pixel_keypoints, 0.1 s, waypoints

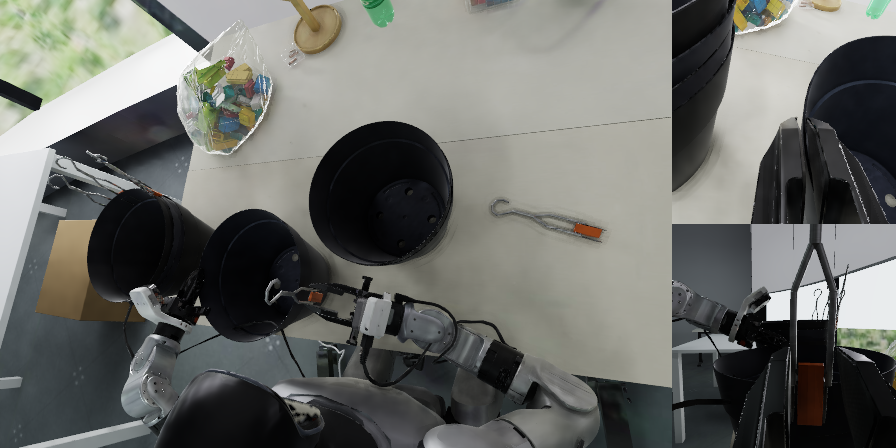R -33 110 581, -96 -25 8, 26 -96 13, 23. L -262 92 736, 25 -81 54, 80 -14 -58, 3. Camera 718, -44 -24 -87

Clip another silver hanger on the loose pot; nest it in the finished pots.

R527640507449615487452595482 L331662498365572502360573497
